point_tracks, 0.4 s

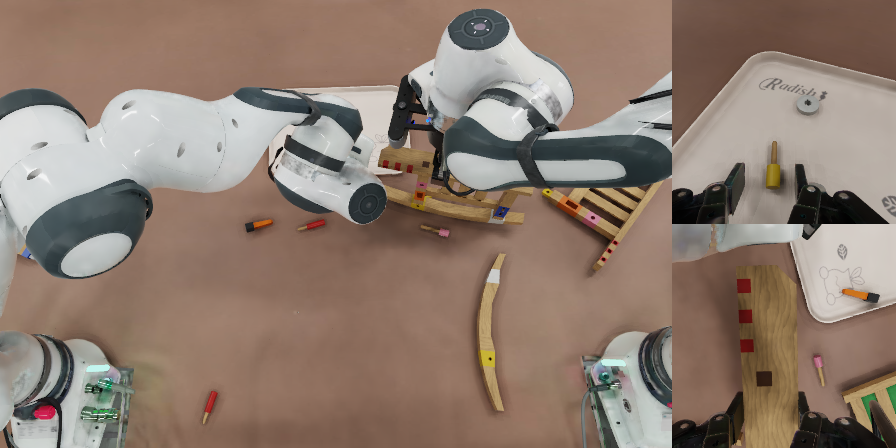R 190 -102 943, 7 36 93, 24 -91 34, 43. L -45 -154 1140, -27 -35 89, 92 -38 13, 42. Camera 1034, -2 -35 -94
0: (451.2, 131.5, 0.832)
1: (439.0, 182.5, 0.933)
2: (445.2, 151.5, 0.954)
10: (329.9, 166.8, 1.033)
11: (328.3, 147.3, 1.144)
12: (302.0, 157.7, 1.136)

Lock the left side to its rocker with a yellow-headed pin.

0: (451.3, 131.6, 0.832)
1: (441.0, 172.7, 0.940)
2: (443.3, 161.3, 0.948)
10: (330.3, 167.1, 1.031)
11: (328.8, 147.1, 1.142)
12: (302.3, 157.7, 1.134)
